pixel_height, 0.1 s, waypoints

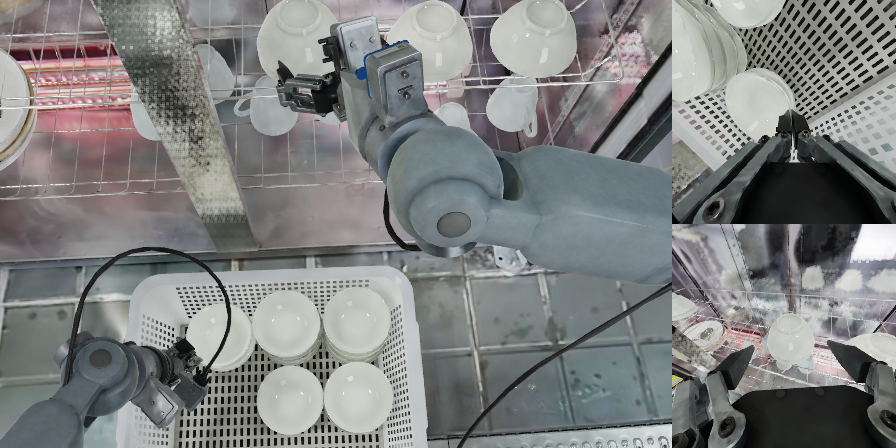R -19 605 470, -36 45 82, 92 2 40, 101. L -237 1107 202, 23 94 25, -64 34 -69, 3. Camera 1193, 0 92 38, 100 0 0

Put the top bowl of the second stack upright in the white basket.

R321048586500501499501 L200359084501500500497
